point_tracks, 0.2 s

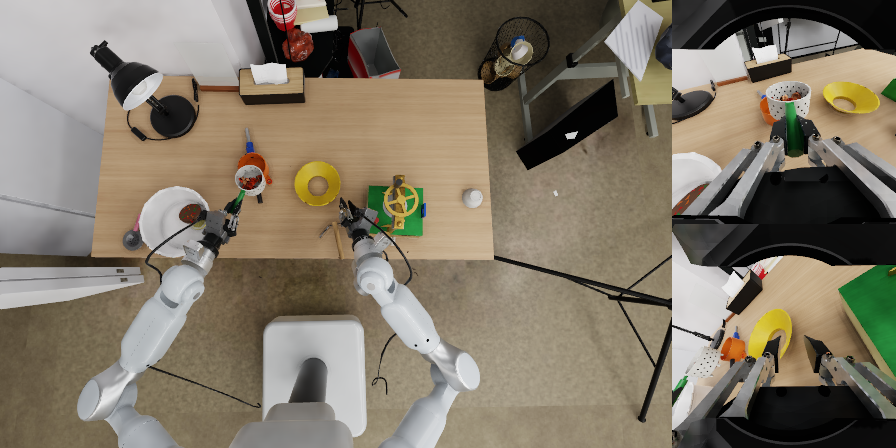R 31 -72 1055, -26 -72 64, 78 24 58, 34. L -298 -70 1000, 32 -77 55, 94 35 -5, 16. Camera 1127, 0 -13 -99
0: (356.9, 228.8, 0.978)
1: (339.3, 199.2, 1.039)
2: (352.0, 203.9, 1.071)
10: (218.3, 231.7, 0.933)
11: (243.9, 203.0, 0.999)
12: (233.1, 198.9, 1.001)

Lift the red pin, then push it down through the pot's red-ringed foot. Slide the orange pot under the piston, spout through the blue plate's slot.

0: (358.3, 230.8, 0.962)
1: (340.8, 200.6, 1.024)
2: (354.2, 204.9, 1.054)
10: (216.9, 220.9, 0.927)
11: (240.1, 192.1, 0.995)
12: (234.0, 189.9, 0.996)
